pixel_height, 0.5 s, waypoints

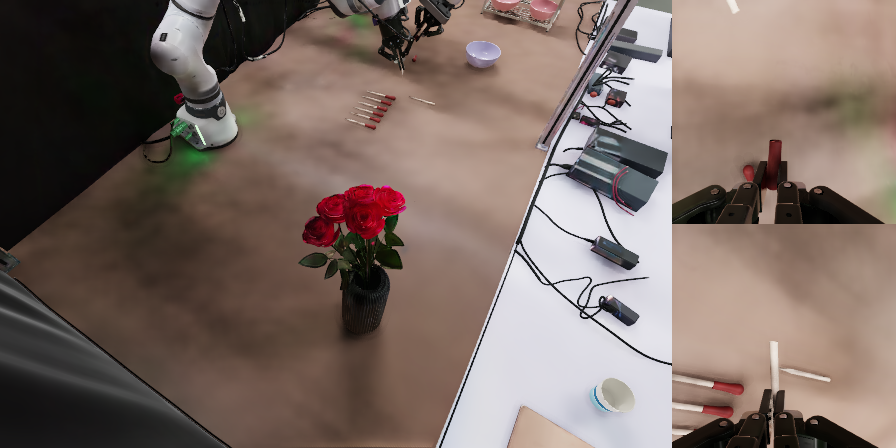R 232 757 1199, 37 90 -22, 92 -38 -1, 5. L 309 747 1374, -44 89 16, -71 -45 54, 12. Camera 869, 0 83 56, 100 0 0

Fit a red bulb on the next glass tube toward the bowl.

R394059121515545475495 L410046115510488510488
